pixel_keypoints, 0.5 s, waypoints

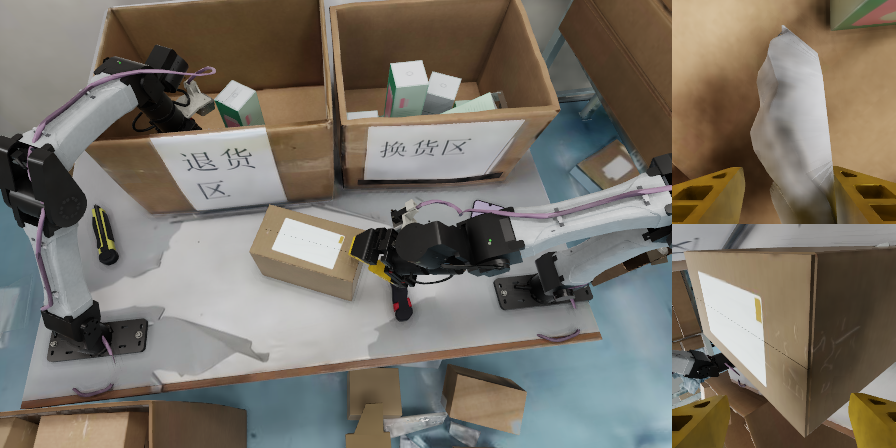R 53 66 747, -73 8 68, 62 50 61, 61. L -341 -193 938, 9 27 96, 83 52 -22, 41. Camera 865, -2 -44 -90

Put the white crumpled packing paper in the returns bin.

R584551500516540502539565498 L329334495371390491338358501
